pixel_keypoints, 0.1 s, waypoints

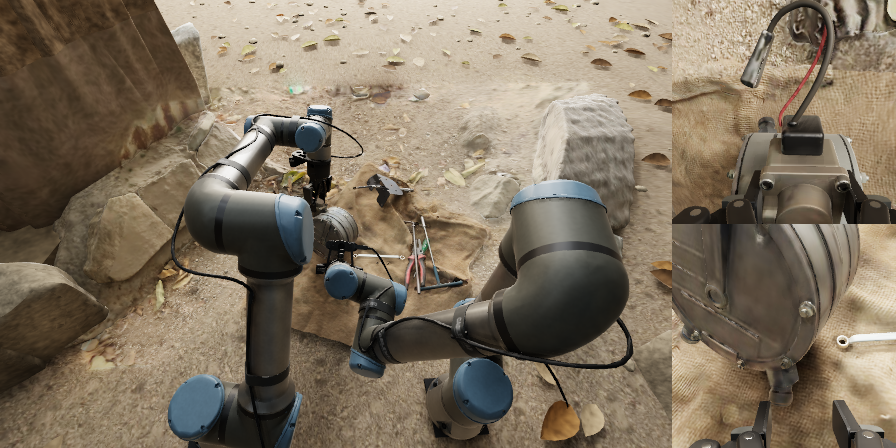R 11 139 1016, 1 1 100, 100 8 -1, 44. L -64 -61 1077, -6 85 52, 51 -42 75, 52. Camera 964, 0 -62 -79

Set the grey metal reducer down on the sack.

R498575503490565503507567502 L483424501484471487479476515
